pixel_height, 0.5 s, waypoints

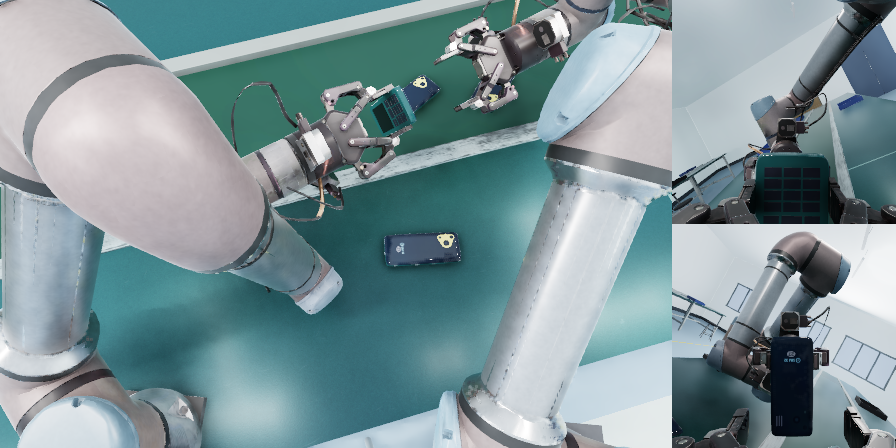R 163 578 483, -86 0 -50, -44 -47 76, 77. L 72 546 410, 86 1 50, 44 47 -77, 59. Camera 765, -3 92 38, 100 3 0

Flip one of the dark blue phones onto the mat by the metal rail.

R396111192500500500501 L396109220500500500481
